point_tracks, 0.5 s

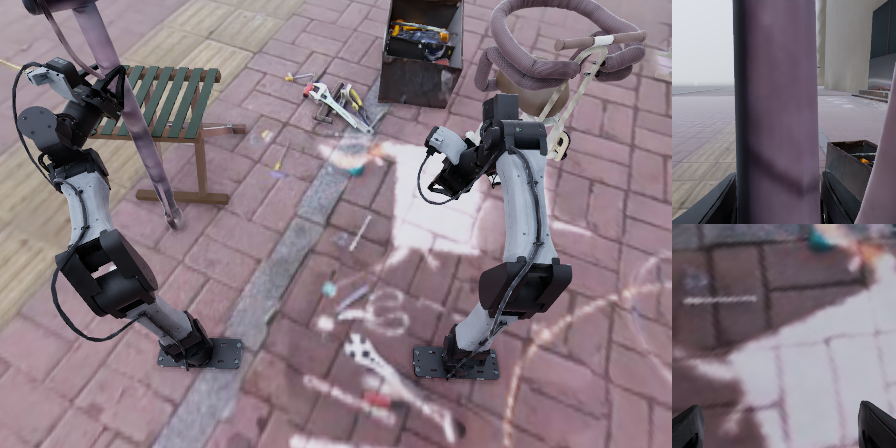R 235 -111 850, -40 12 91, 51 -80 32, 75. L -448 -307 749, 40 -89 19, 90 36 -23, 40. Camera 963, -1 -51 -86
0: (479.8, 160.5, 0.740)
1: (431.1, 191.1, 0.834)
2: (448.9, 159.3, 0.865)
10: (78.3, 120.1, 0.726)
11: (122.4, 73.4, 0.743)
12: (99.1, 65.3, 0.756)

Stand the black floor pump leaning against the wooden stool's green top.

0: (479.8, 160.5, 0.740)
1: (431.1, 191.1, 0.834)
2: (449.0, 159.2, 0.865)
10: (79.7, 121.0, 0.730)
11: (133.2, 77.1, 0.740)
12: (89.1, 63.3, 0.767)
